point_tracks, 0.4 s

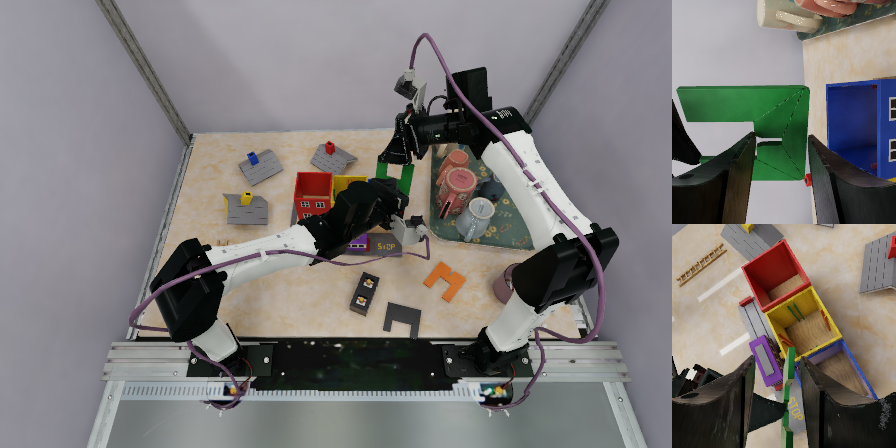R 109 -158 729, -83 -3 56, 47 -57 67, 33. L 131 -83 770, 74 -40 54, -3 78 63, 37. Camera 863, -3 -50 -87
0: (440.9, 146.8, 0.662)
1: (381.3, 157.5, 0.711)
2: (390.3, 147.2, 0.747)
10: (356.0, 207.7, 0.705)
11: (390.9, 198.4, 0.788)
12: (394.3, 177.5, 0.752)

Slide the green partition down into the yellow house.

0: (438.4, 150.1, 0.676)
1: (380.9, 161.7, 0.730)
2: (390.5, 152.4, 0.766)
10: (356.0, 207.7, 0.705)
11: (392.0, 191.8, 0.776)
12: (393.1, 184.5, 0.763)
